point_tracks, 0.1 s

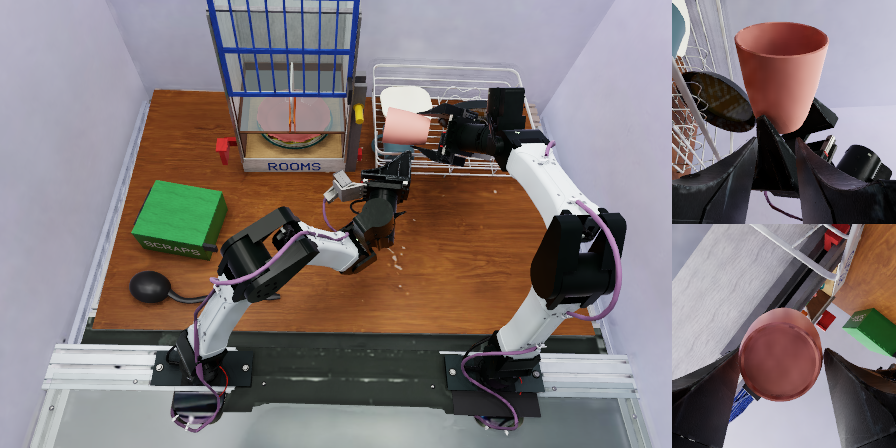R 187 -202 937, -59 -24 77, -18 97 17, 67. L 144 -138 917, 12 -93 36, -4 -37 -93, 30. Camera 934, 5 -48 -87
0: (467.1, 135.6, 0.844)
1: (426.0, 110.9, 0.930)
2: (417.5, 150.9, 0.944)
10: (399.8, 210.9, 0.874)
11: (404.8, 153.4, 0.894)
12: (402.3, 165.2, 0.941)

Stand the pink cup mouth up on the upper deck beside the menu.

0: (467.1, 135.6, 0.844)
1: (424.0, 120.4, 0.933)
2: (419.5, 141.6, 0.941)
10: (399.7, 209.9, 0.878)
11: (406.0, 147.7, 0.880)
12: (401.2, 169.2, 0.964)
